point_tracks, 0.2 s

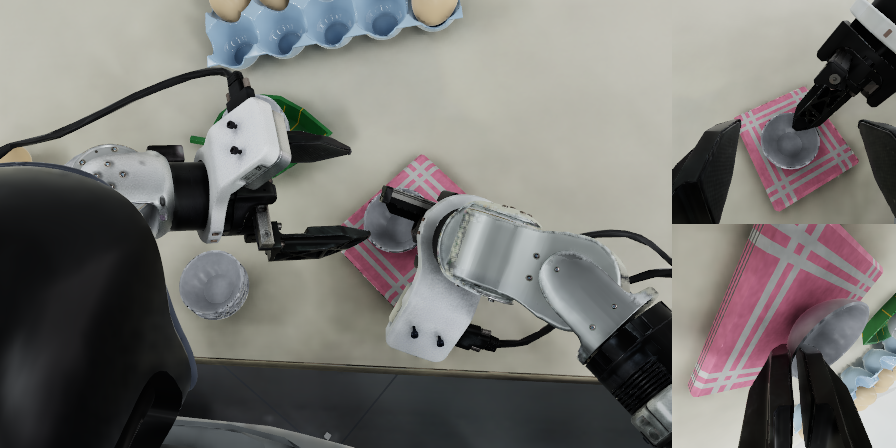R 74 1 761, -17 -9 98, -92 -34 -20, 4. L 7 -23 698, 94 -5 34, 20 88 -44, 67. Camera 727, -24 -38 -89
0: (476.0, 241.9, 0.643)
1: (441.7, 230.6, 0.763)
2: (414.8, 220.4, 0.759)
10: (183.8, 199.3, 0.657)
11: (358.7, 245.7, 0.679)
12: (334.3, 143.0, 0.717)

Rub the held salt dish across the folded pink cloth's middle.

0: (527.5, 243.9, 0.634)
1: (484.3, 234.0, 0.754)
2: (461.7, 225.3, 0.751)
10: (183.9, 199.2, 0.657)
11: (358.9, 246.1, 0.678)
12: (334.3, 142.6, 0.717)
